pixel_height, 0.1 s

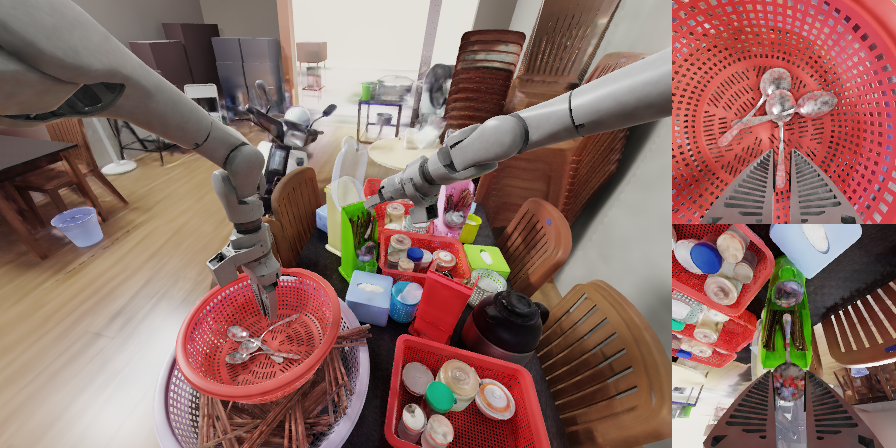R 113 407 674, -38 68 63, -86 0 -51, 40. L -163 575 417, 8 98 -16, -69 17 70, 20. Base. Camera 746, 0 58 81, 100 -1 0

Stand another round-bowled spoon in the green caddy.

R373204330502499501460 L270317159500500499499 B500500500
